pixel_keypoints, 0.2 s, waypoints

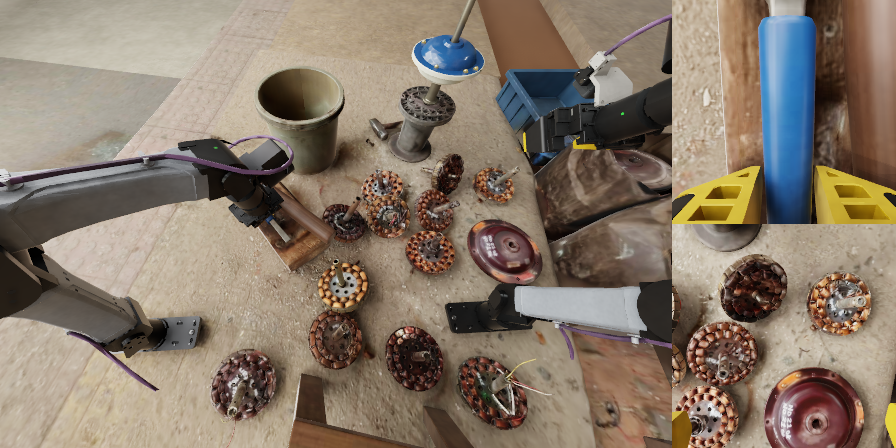R 415 -153 430, -4 0 100, 100 -5 4, 93. L -179 -27 576, -7 20 98, 75 -64 18, 23. Camera 617, 3 -45 -89

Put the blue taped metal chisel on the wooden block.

R805333499 L417467518433484510426491517
